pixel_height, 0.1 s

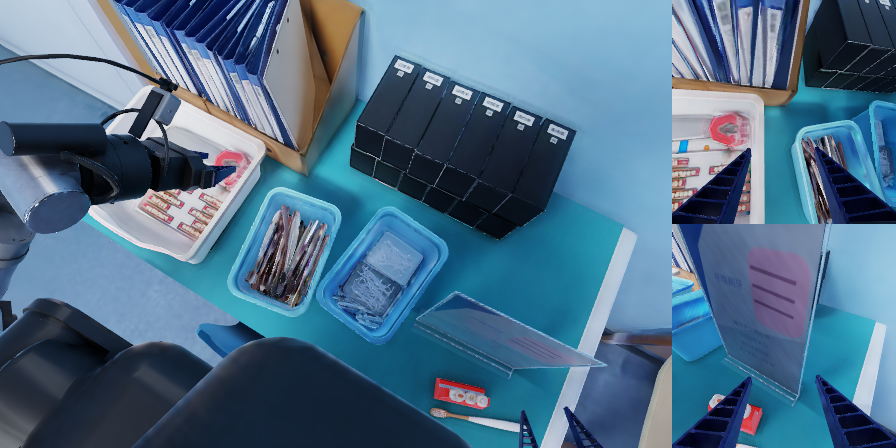R 327 694 -82, -7 33 94, 100 -4 9, 65. L -202 625 320, 52 71 48, 82 -26 -50, 65. Camera 867, 0 95 32, 100 0 0

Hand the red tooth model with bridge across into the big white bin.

R543415165499493500499 L222165249494494501499
